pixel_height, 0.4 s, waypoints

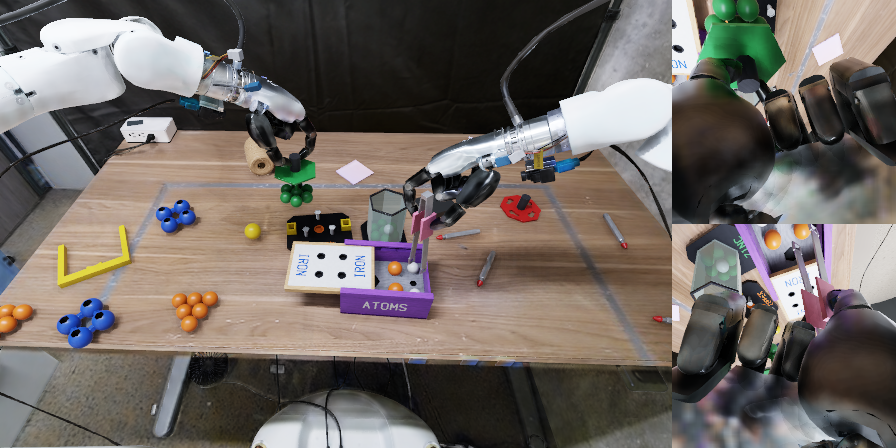R 140 410 391, -34 86 -37, 64 -8 -77, 22, tips -20 -144 239, -19 -177 240, -3 -138 146, 20 -138 142, 36 -148 131. L -80 396 533, 13 99 -11, 64 0 77, 17, tips -27 154 226, -29 180 227, -6 148 137, 11 154 131, 27 162 117. Camera 631, -1 73 68, 100 1 0

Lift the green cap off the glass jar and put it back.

R427228210499490500502t500500500i500500500 L295160235499499499485t500499500i500500500r500500500
